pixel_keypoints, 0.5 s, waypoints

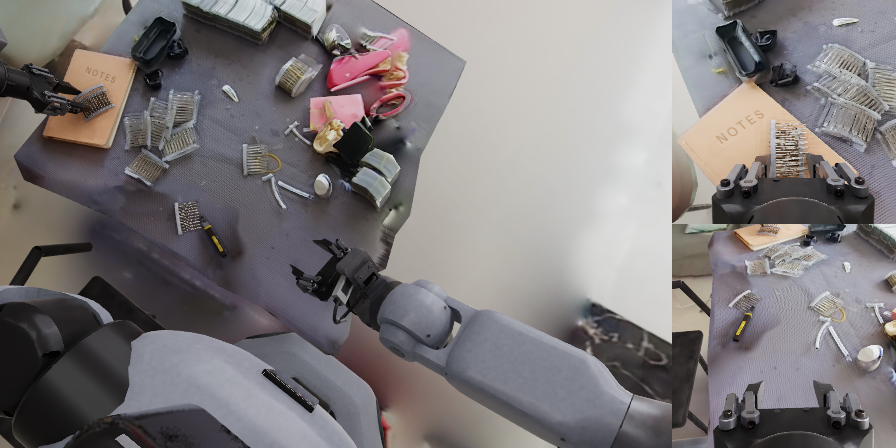R -54 54 911, -53 -25 81, 67 -71 22, 57. L -495 -240 1022, 40 0 92, 54 81 -23, 40. Camera 970, 0 -28 -96

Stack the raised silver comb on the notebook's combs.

R508579501455569502487518502 L194300514256334514246308511
